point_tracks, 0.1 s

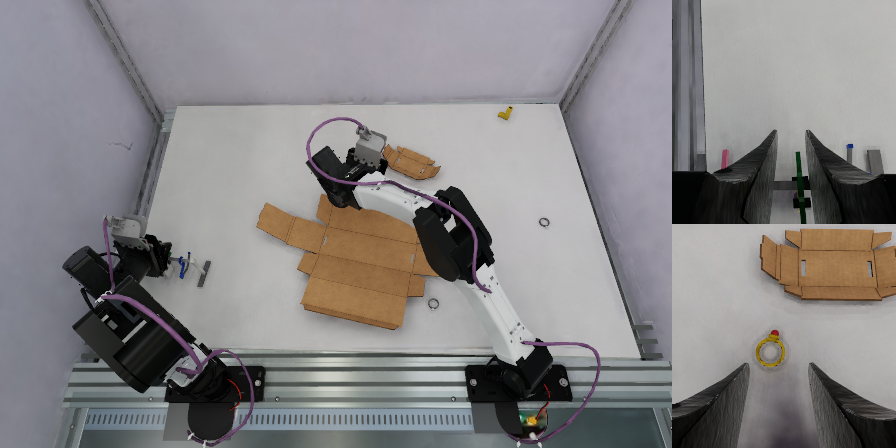R 87 -117 1101, 45 -45 77, 87 40 -28, 44. L -390 45 995, 19 -65 73, 98 14 -13, 20. Camera 946, -4 -50 -87
0: (350.3, 196.2, 1.009)
1: (359.6, 172.1, 1.110)
2: (382.7, 181.7, 1.092)
10: (134.5, 284.1, 0.908)
11: (170.9, 245.2, 0.993)
12: (154.2, 242.5, 0.998)

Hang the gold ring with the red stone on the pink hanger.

0: (350.4, 194.5, 1.023)
1: (359.7, 171.2, 1.124)
2: (382.2, 180.5, 1.106)
10: (134.5, 284.1, 0.908)
11: (171.0, 245.2, 0.993)
12: (154.1, 242.5, 0.998)
